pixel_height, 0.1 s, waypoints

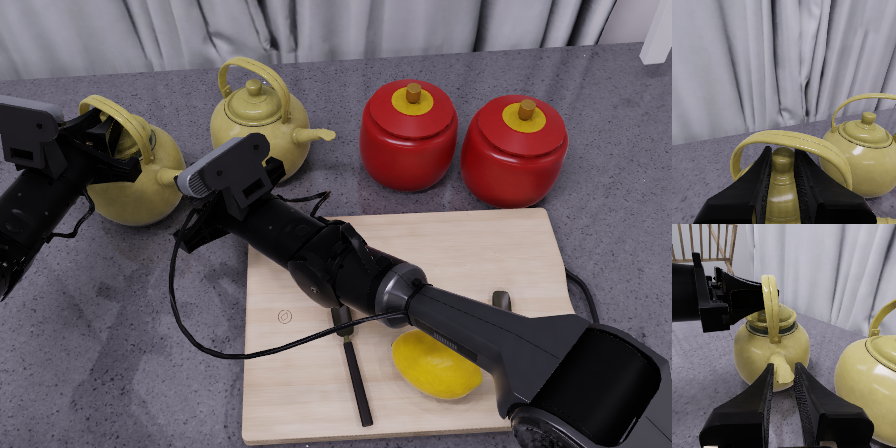R -164 535 461, -74 22 64, 65 1 76, 18. L -262 496 518, 24 13 96, 97 -1 -25, 19. Camera 641, 0 80 60, 100 0 0

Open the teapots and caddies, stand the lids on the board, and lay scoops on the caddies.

R193180105500500499494 L100124147499500501495
